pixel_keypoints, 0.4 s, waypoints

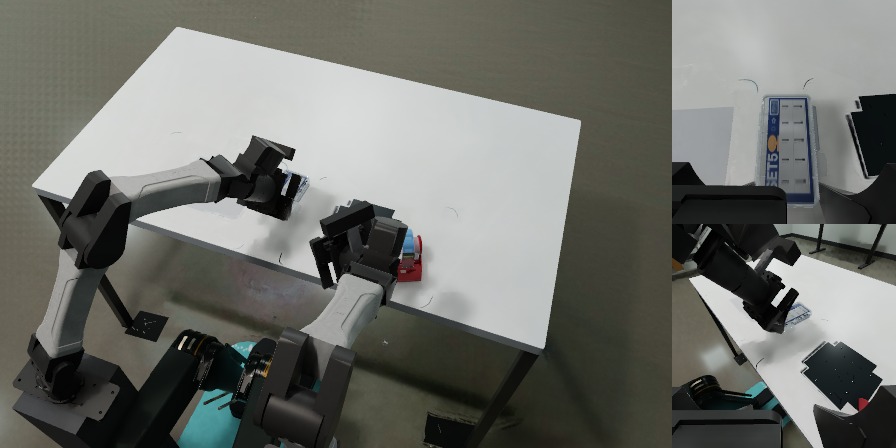R 1 70 1110, -45 -31 84, 86 -39 32, 71. L -141 -31 1277, 27 1 96, 91 32 -26, 69. Camera 1049, 0 -60 -80

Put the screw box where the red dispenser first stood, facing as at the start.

R531590500479569499521538501 L429486512456487521421482507
